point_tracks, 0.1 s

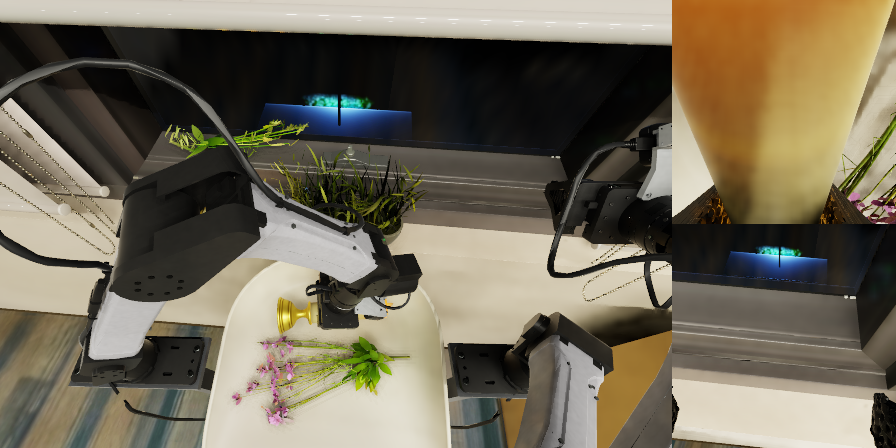R 336 -44 418, 1 -42 91, 100 1 -1, 94. L -20 174 623, -28 49 83, 7 87 -49, 40. Camera 573, -1 -54 -84
0: (674.9, 231.3, 0.309)
1: (544.8, 191.1, 0.418)
2: (630.9, 191.6, 0.417)
10: (344.2, 292.8, 0.524)
11: (327.1, 326.7, 0.609)
12: (325.4, 296.5, 0.638)

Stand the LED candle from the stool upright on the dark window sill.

0: (674.9, 231.3, 0.309)
1: (544.8, 191.1, 0.418)
2: (630.9, 191.5, 0.417)
10: (347.1, 295.1, 0.459)
11: (340.5, 314.2, 0.564)
12: (336.7, 303.6, 0.571)
